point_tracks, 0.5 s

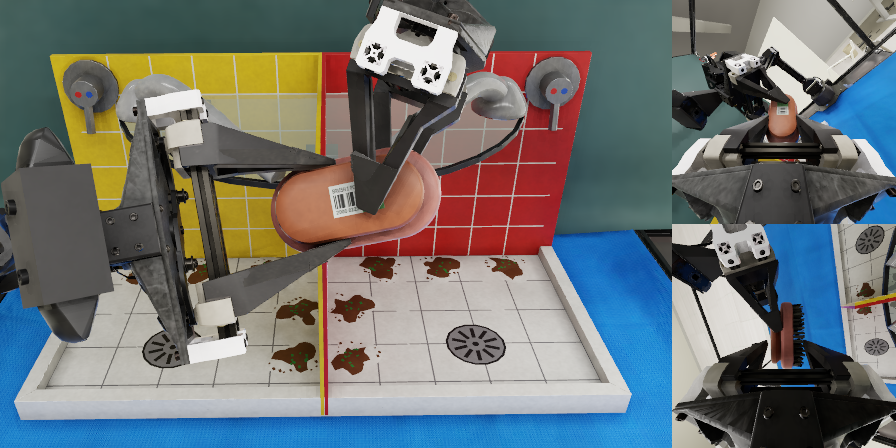R 25 -22 400, -35 92 16, 20 -9 98, 60. L -7 -12 388, 98 -17 12, 18 98 -4, 44. Camera 508, 0 -85 -52
0: (449.0, 0.3, 0.381)
1: (365.8, 190.4, 0.361)
2: (384.2, 186.3, 0.439)
10: (122.6, 240.1, 0.374)
11: (333.8, 257.3, 0.387)
12: (314.6, 152.9, 0.390)

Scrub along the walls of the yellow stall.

0: (463.5, -33.5, 0.378)
1: (380.2, 156.4, 0.356)
2: (396.7, 158.5, 0.437)
10: (122.5, 240.5, 0.374)
11: (326.9, 221.6, 0.388)
12: (320.9, 189.2, 0.389)
